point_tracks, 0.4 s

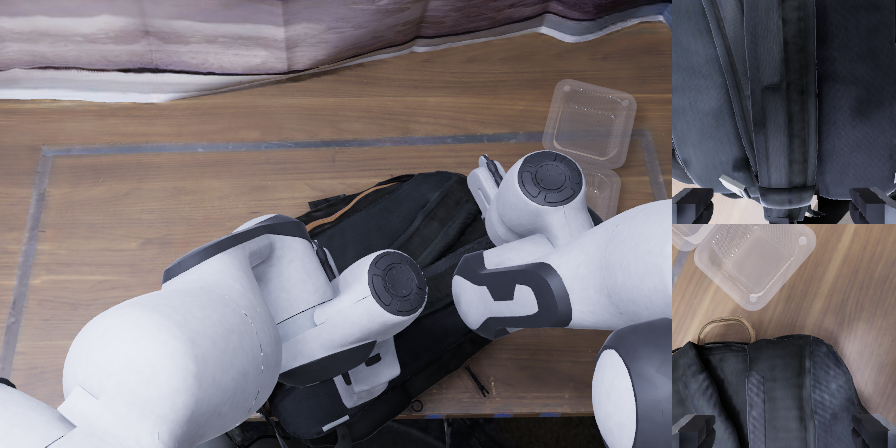R 239 30 1117, 3 28 96, 41 87 -27, 78. L -22 148 1039, -30 32 90, 39 90 -19, 78. Camera 1136, 0 -47 -88
0: (520.9, 221.1, 1.002)
1: (488.7, 215.2, 1.130)
2: (520.7, 275.9, 1.103)
10: (347.4, 317.0, 0.931)
11: (333.3, 370.6, 1.030)
12: (304.9, 302.0, 1.048)

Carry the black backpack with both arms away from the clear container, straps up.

0: (520.1, 225.8, 1.039)
1: (489.1, 219.4, 1.167)
2: (520.0, 278.3, 1.141)
10: (342.7, 323.6, 0.965)
11: (329.7, 374.9, 1.064)
12: (302.2, 308.4, 1.082)
